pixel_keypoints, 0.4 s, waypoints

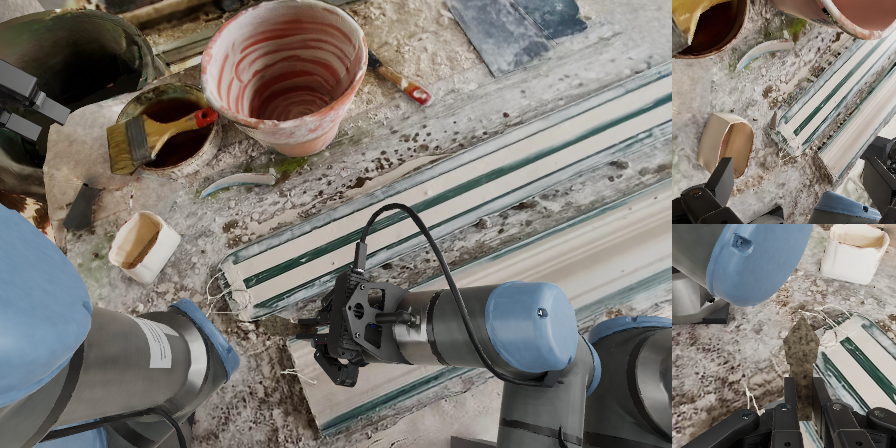R -36 138 617, -69 17 70, 12 -93 35, 13. L -353 -120 590, 62 39 68, 76 -9 -64, 88. Camera 767, -6 -37 -93

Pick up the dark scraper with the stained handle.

R553488456471454448481438442 L122270500
